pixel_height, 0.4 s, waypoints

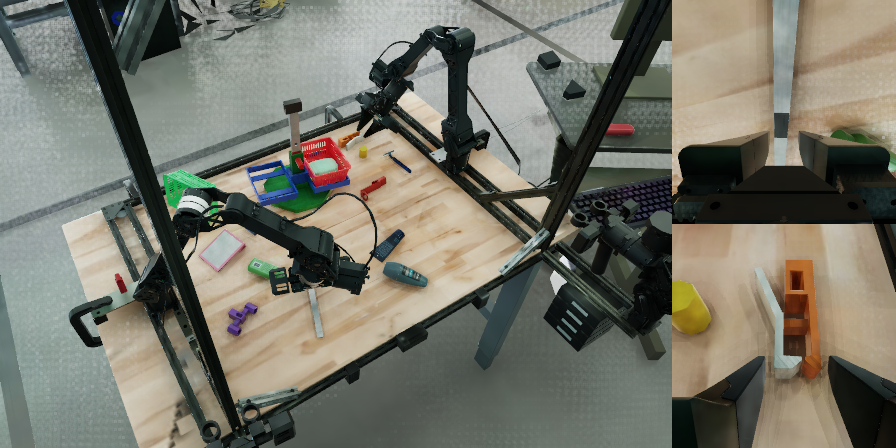R 87 1010 1315, -60 70 -38, -53 0 85, 35. L -65 998 723, -11 86 49, -97 0 -22, 24. Camera 1036, 0 74 67, 100 0 0

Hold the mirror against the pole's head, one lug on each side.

R366128037500500500501 L295264071496467497514
